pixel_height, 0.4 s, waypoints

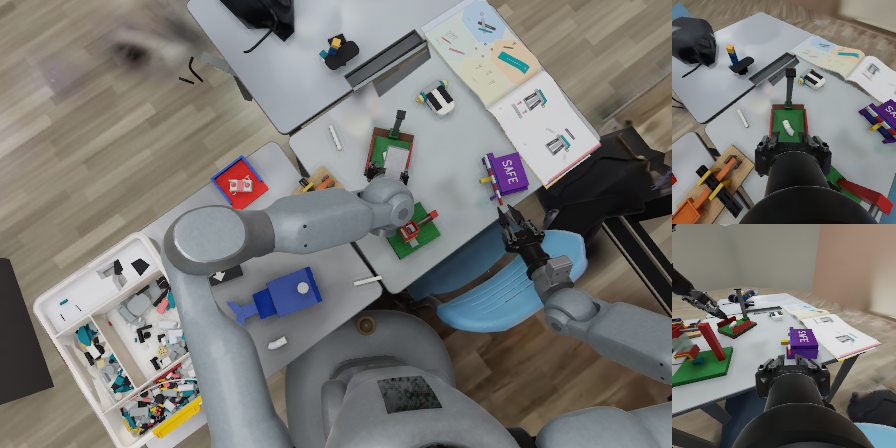R 416 1116 200, -23 50 83, 96 0 26, 26. L 128 1094 305, 11 87 49, 98 0 -22, 45. Camera 1165, 0 99 15, 100 0 0

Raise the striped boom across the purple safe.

R501203041501500500499 L388166071500500500501
